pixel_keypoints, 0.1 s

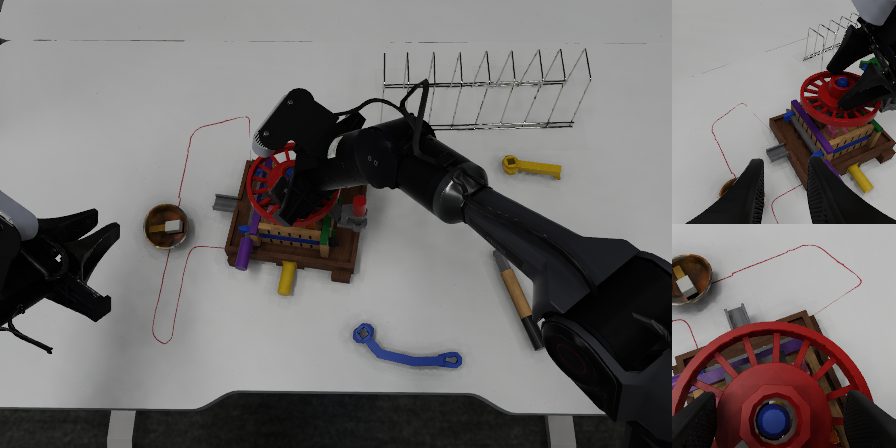R -53 -65 809, -50 3 87, 53 -78 33, 69. L -246 4 663, 51 -47 72, 82 52 -25, 23. Camera 853, -1 -42 -91

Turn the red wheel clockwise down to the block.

R513390502444473490470380498 L160600500280524499247488501
